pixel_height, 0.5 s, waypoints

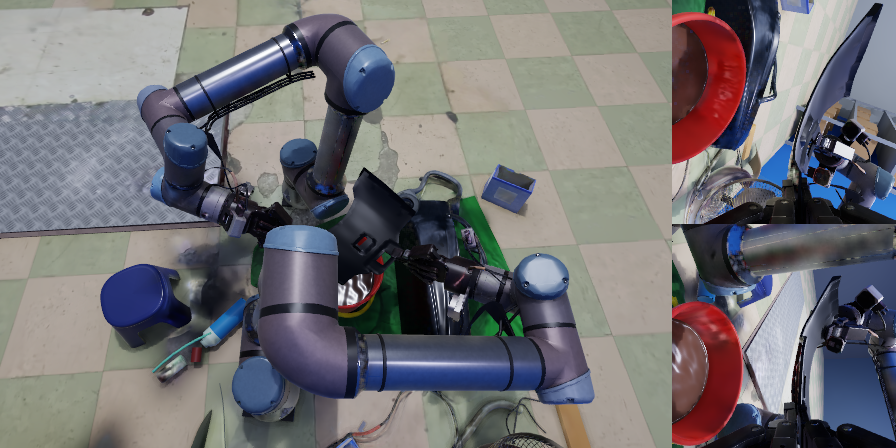R 137 769 314, -85 27 45, -20 -96 19, 4. L -77 751 343, 92 27 -29, 35 -89 29, 7. Camera 1136, 0 89 45, 100 0 0

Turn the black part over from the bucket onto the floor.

R399257356509500500526 L303241375509500499493
